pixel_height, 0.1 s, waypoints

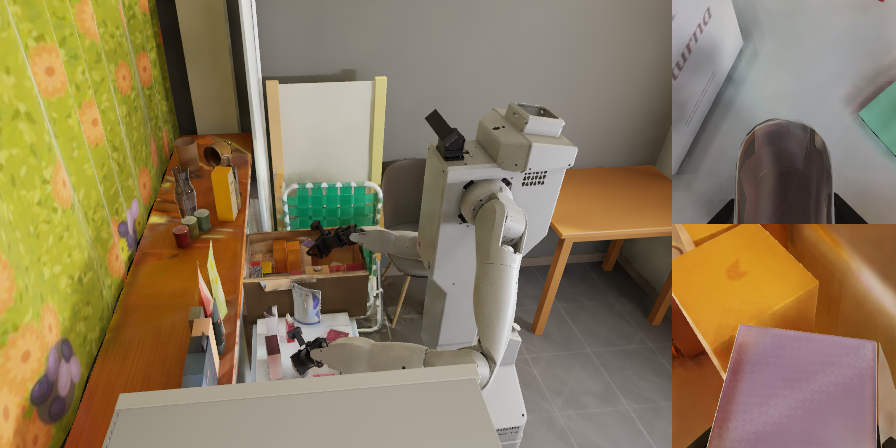R -97 1230 1617, -73 58 35, 43 -1 90, 54. L -120 1318 1109, -36 81 47, 79 -1 62, 34. Base. Head 0 41. Camera 1373, 0 56 83, 100 0 0

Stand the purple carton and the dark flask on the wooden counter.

R312248146500500500459 L300361064500500499466 B500500500
